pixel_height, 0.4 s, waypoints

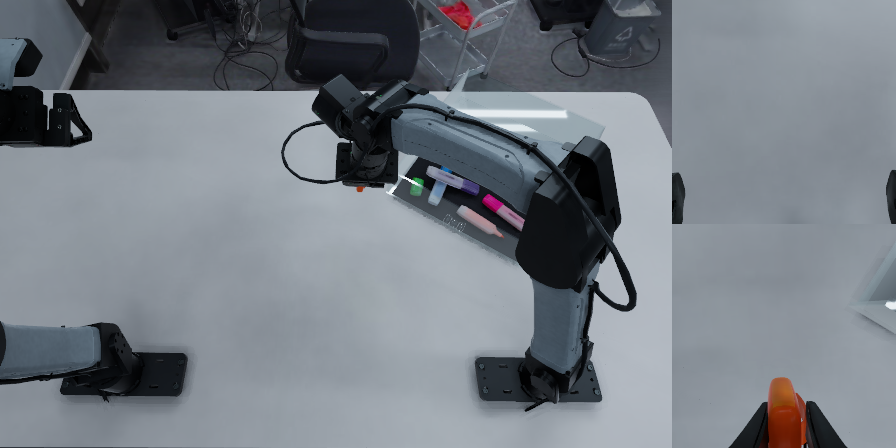R 51 607 422, -1 96 29, 100 3 -5, 18. L -400 425 371, 2 90 44, 100 -2 0, 98. Camera 733, 0 88 47, 100 0 0

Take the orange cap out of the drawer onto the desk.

R305226077504481501485 L048134309
